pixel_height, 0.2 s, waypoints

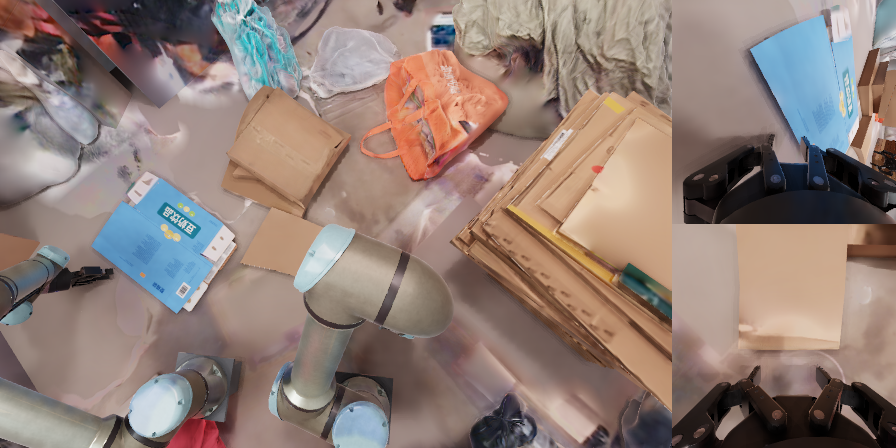R -14 1210 141, -12 99 5, 35 0 94, 87. L -874 1218 130, 59 78 21, 74 -62 26, 44. Camera 1255, -6 97 24, 100 6 0

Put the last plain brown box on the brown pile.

R354269044500500500501 L099275062499500504506
